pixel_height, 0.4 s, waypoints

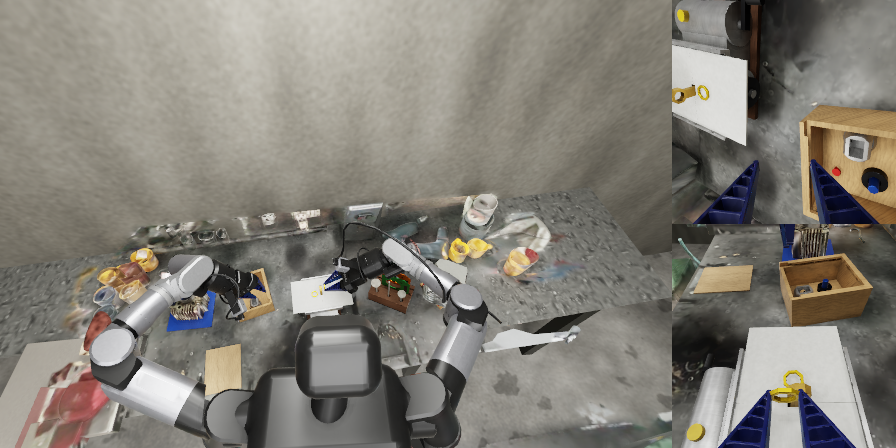R -49 1008 523, -86 48 -17, -19 1 98, 22. L -276 992 487, 48 87 9, -83 48 -26, 42. Camera 1155, -1 78 62, 100 1 0

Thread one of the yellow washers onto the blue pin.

R319287170500502500494 L265294185506505469494
